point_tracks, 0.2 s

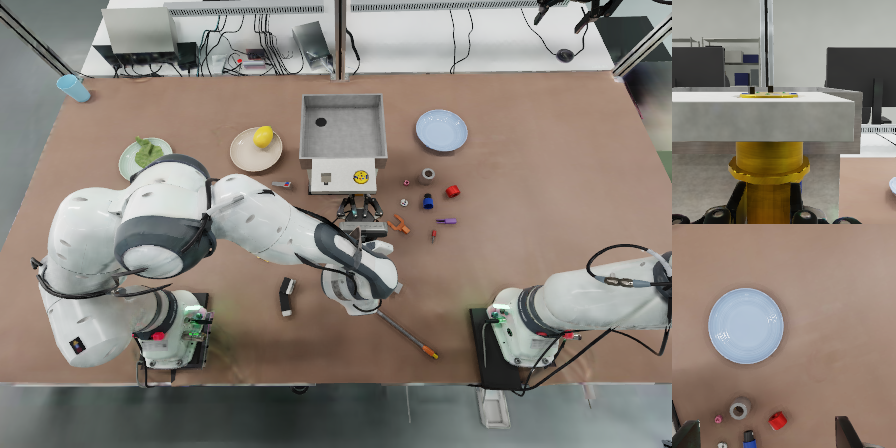R 499 -446 639, -2 30 95, 97 24 -6, 84. L 70 -100 838, -1 -94 34, 100 -1 0, 26. Camera 937, -1 -35 -94
0: (605.4, -34.9, 0.525)
1: (533.1, 22.7, 0.643)
2: (579.7, 31.8, 0.636)
10: (361.0, 228.6, 0.797)
11: (367.3, 190.4, 0.838)
12: (351.6, 190.5, 0.839)

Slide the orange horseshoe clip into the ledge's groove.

0: (605.4, -35.0, 0.525)
1: (533.1, 22.6, 0.642)
2: (579.7, 31.8, 0.636)
10: (361.2, 228.1, 0.794)
11: (363.2, 189.8, 0.835)
12: (356.3, 189.9, 0.836)
